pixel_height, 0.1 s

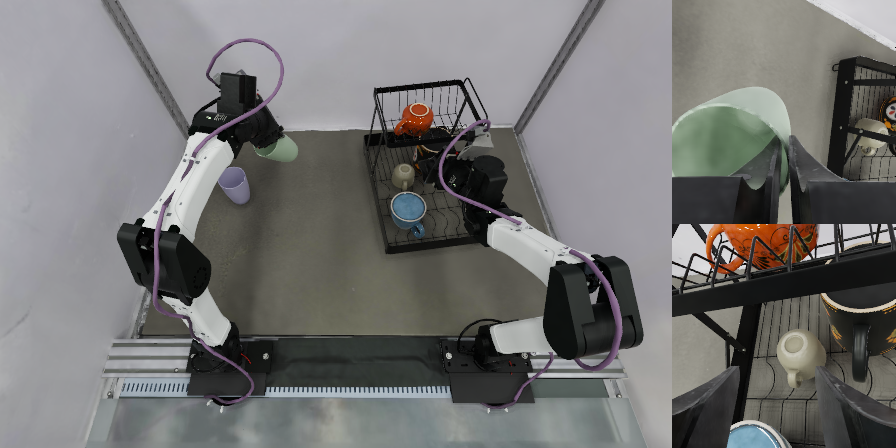R 223 660 543, -28 19 94, 92 35 20, 53. L -162 586 591, 13 62 77, 86 -46 22, 4. Camera 859, -3 87 49, 100 3 0

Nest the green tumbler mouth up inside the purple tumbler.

R442160197510508484499 L261141254486504521496
